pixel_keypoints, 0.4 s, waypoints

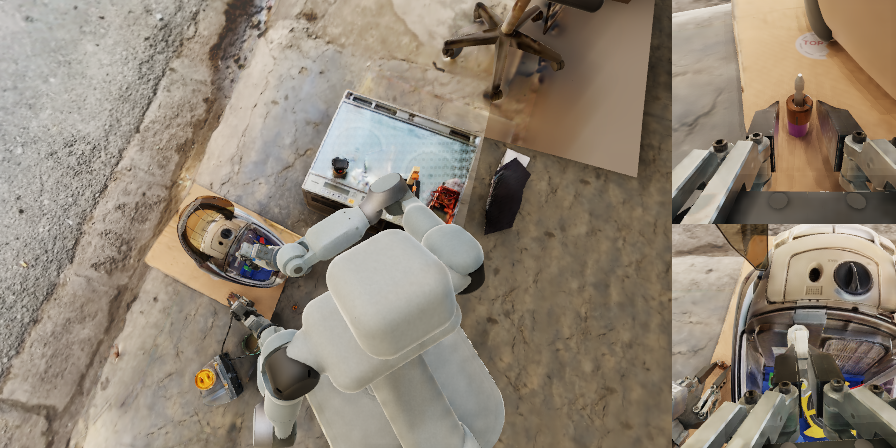R -331 110 1284, -69 1 72, 25 -93 25, 8. L -428 295 1476, -70 -41 59, 63 -75 22, 27. Camera 1531, 0 -27 -96

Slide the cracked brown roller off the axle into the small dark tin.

R425549500406550501408543499 L411633498398604497393612499
